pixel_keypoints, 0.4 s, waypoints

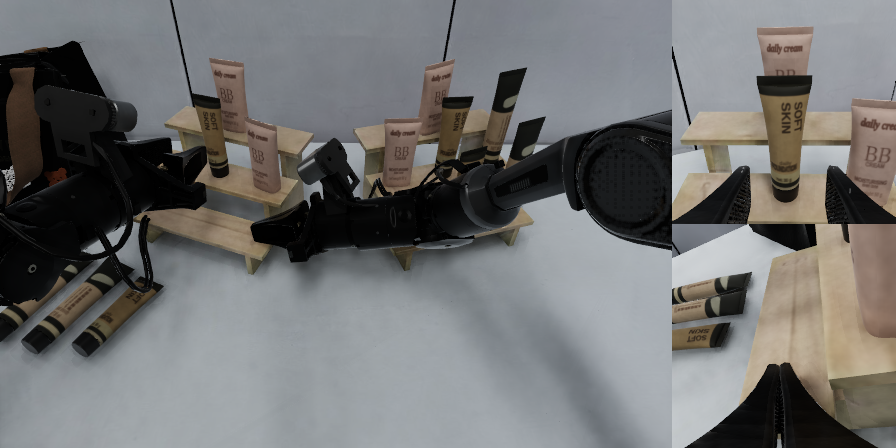R -89 8 558, -95 9 30, 25 -39 89, 0. L -171 -78 505, 34 -48 81, 94 25 -25, 39. Camera 439, 1 -74 -68

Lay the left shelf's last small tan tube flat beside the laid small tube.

R522506509427527514433517514 L295421571390362553342346552
